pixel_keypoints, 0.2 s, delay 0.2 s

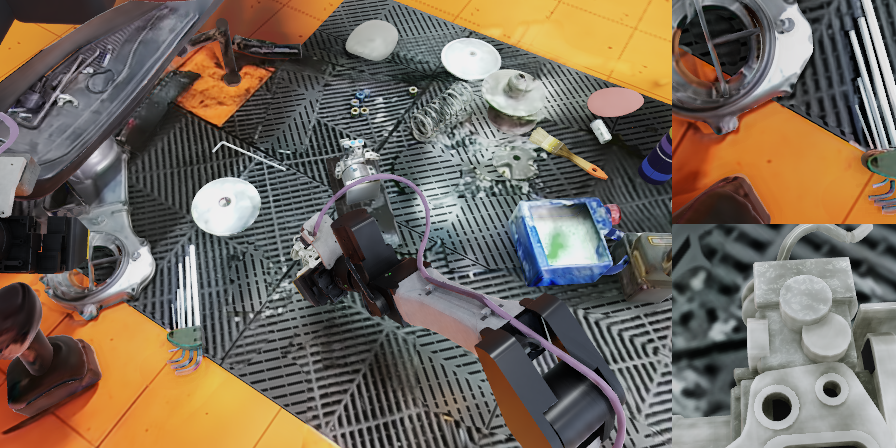R -31 74 886, -54 -2 84, 68 -59 43, 65. L -367 25 623, 3 8 100, 100 1 -3, 94. Camera 854, 0 -51 -86

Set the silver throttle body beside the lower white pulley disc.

R477587454446552484471539454
